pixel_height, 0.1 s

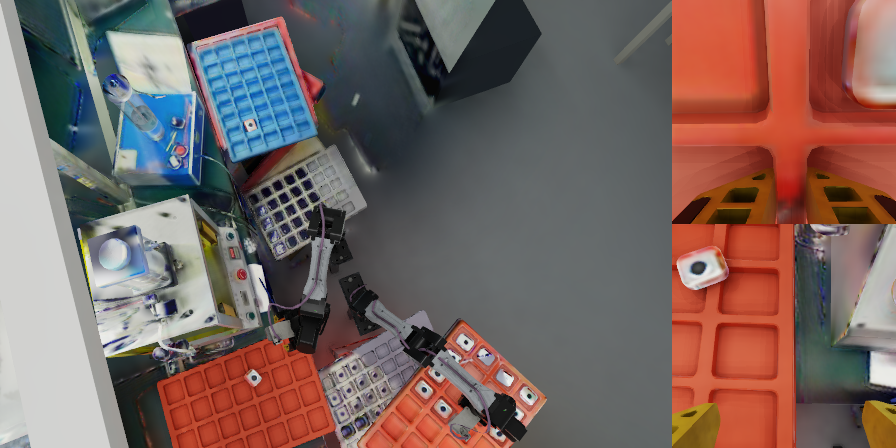R -172 1488 17, -62 75 -24, -39 -2 92, 73. L 406 1488 -196, -9 99 -8, -73 -1 68, 13. Camera 1615, 0 97 25, 100 0 0

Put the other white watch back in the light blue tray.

R270358123499473496501 L467404127500500500487
